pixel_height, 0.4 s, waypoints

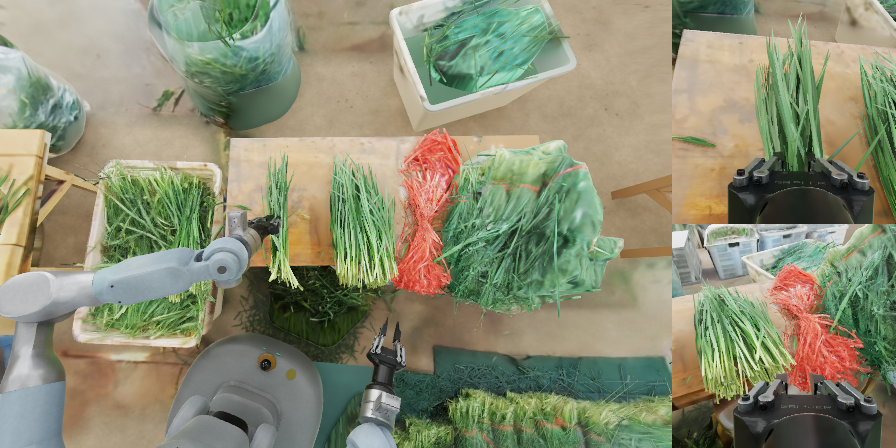R 150 836 -133, 28 61 74, 93 0 -36, 26. L -179 919 169, 21 85 48, 98 -18 -10, 24. Camera 1495, 0 99 16, 100 0 0

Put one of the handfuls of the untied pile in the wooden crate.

R392323659500500500499 L258224570500500500493
